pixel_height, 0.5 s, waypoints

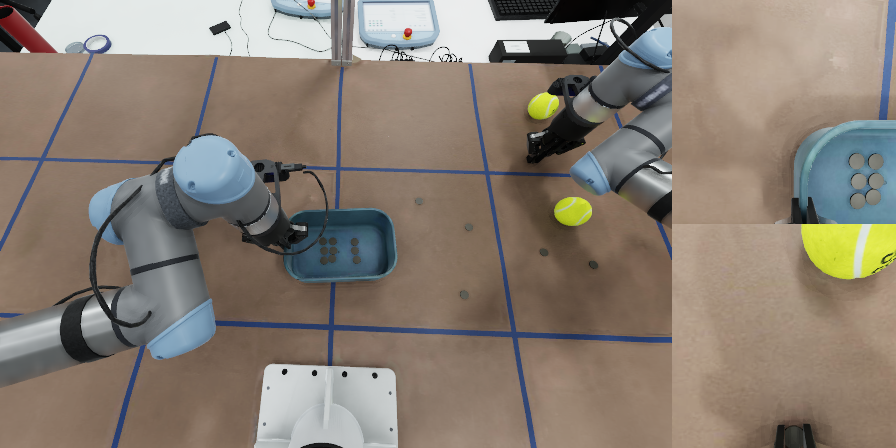R 528 634 431, 1 100 0, 100 -1 -4, 18. L -108 579 177, 11 99 1, 99 -11 4, 7. Camera 647, 0 93 36, 100 0 0

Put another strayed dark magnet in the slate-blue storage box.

R516149139500499501482 L286243068500500500493
